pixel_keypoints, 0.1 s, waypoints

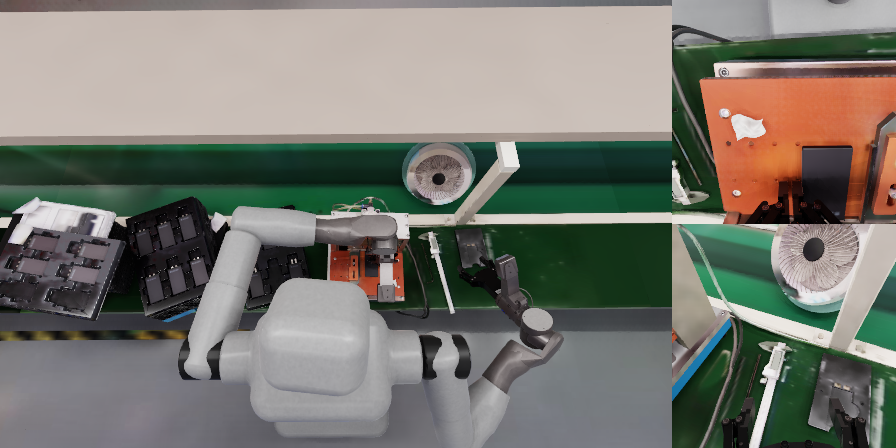R 412 124 1077, -31 -51 80, 93 -35 14, 70. L 143 122 1112, 6 36 93, -100 1 6, 3. Camera 1206, -1 -36 -93

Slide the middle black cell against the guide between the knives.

L543540501539558500543558501
